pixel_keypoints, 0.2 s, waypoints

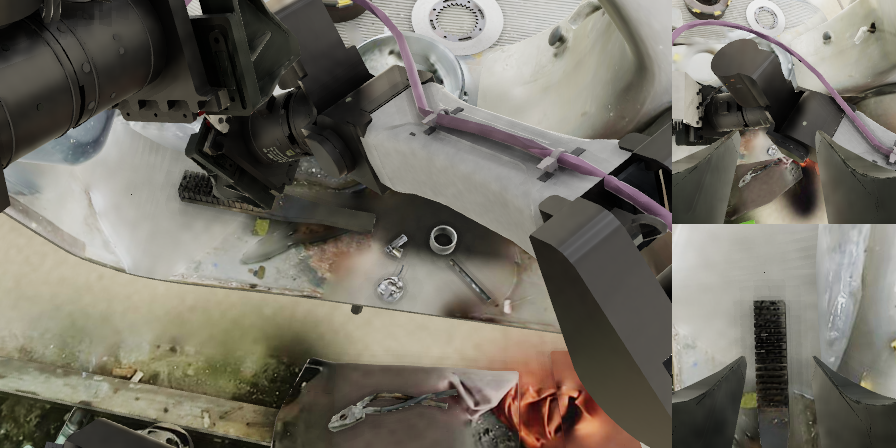R -106 -55 713, -75 10 65, 25 -88 41, 48. L -57 -109 432, 47 -51 72, 86 10 -49, 57. Camera 685, -6 -42 -90

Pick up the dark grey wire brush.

R476387500377465497398372500 L266353500456226503360232498
